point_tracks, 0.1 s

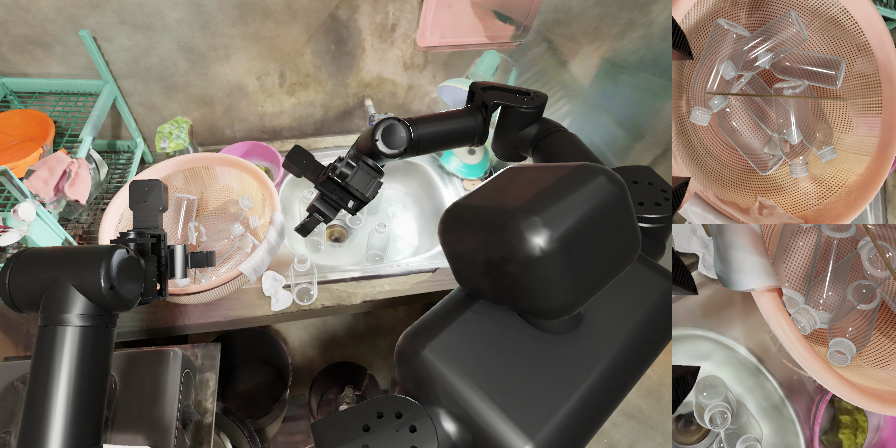R -68 -6 993, -45 35 82, 42 -73 54, 52. L -280 65 808, -5 4 100, 100 -4 5, 80. Camera 972, 2 -58 -81
0: (328.9, 200.9, 0.894)
1: (298.7, 233.0, 0.974)
2: (313.2, 210.0, 1.012)
10: (162.9, 262.3, 0.688)
11: (212.4, 257.7, 0.811)
12: (157.6, 260.1, 0.805)

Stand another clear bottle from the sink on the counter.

0: (330.0, 197.2, 0.927)
1: (301.1, 228.1, 1.008)
2: (315.7, 206.3, 1.046)
10: (162.9, 262.2, 0.688)
11: (212.3, 257.7, 0.811)
12: (157.7, 260.0, 0.805)
